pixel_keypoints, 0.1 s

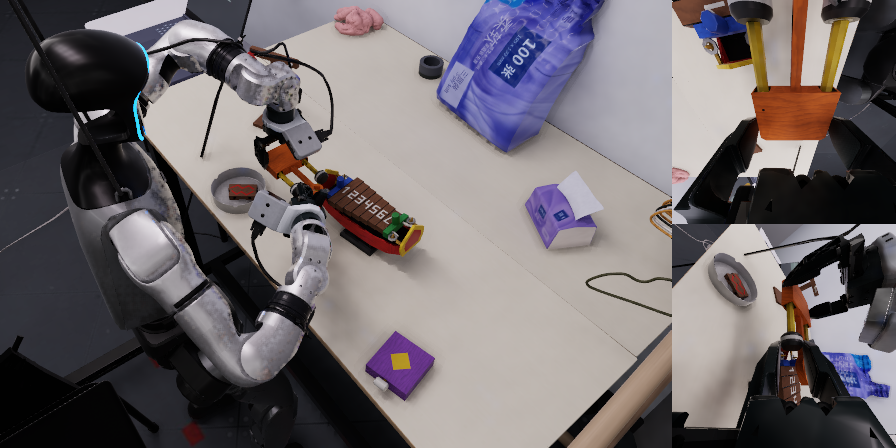R -65 -56 989, -17 -54 83, 41 -80 -44, 24. L -102 -128 1044, -7 61 79, -78 46 -43, 72. Camera 851, 0 -66 -75

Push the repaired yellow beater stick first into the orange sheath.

R471506500457463498465439501 L446325500429412503462386497
